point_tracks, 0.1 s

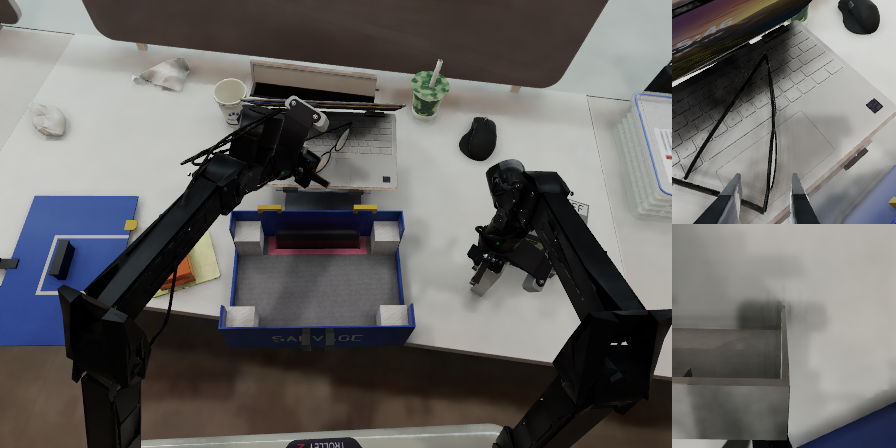R 270 74 840, -4 49 87, -57 70 -43, 7. L -47 -126 819, 46 -24 86, 79 55 -27, 31. Camera 850, 4 -49 -87
0: (502.9, 233.1, 0.736)
1: (482.6, 258.3, 0.845)
2: (476.4, 268.8, 0.834)
10: (272.4, 163.6, 0.717)
11: (321.2, 162.5, 0.812)
12: (299.5, 148.4, 0.826)

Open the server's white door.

0: (498.0, 225.5, 0.742)
1: (478.6, 253.7, 0.850)
2: (472.5, 260.4, 0.842)
10: (271.9, 162.8, 0.713)
11: (321.5, 161.4, 0.808)
12: (299.4, 147.2, 0.822)
